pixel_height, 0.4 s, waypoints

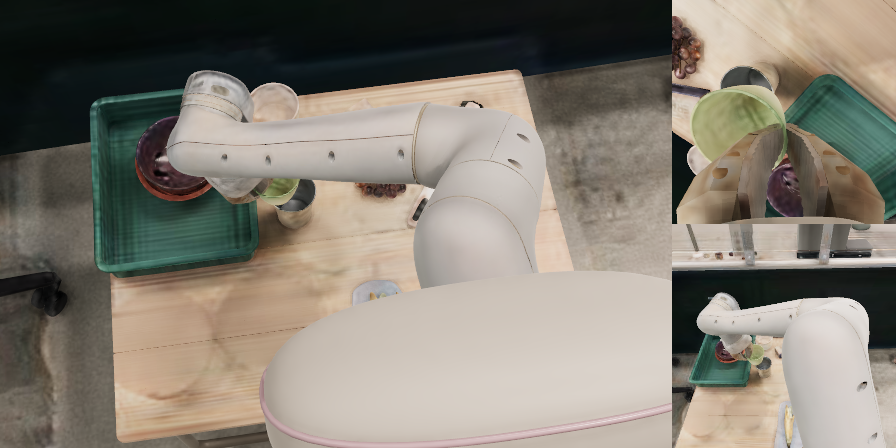R -119 1161 544, 11 99 11, -71 15 -69, 5. Camera 1362, 0 92 39, 100 0 0

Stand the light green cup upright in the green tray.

R200209156500522500495
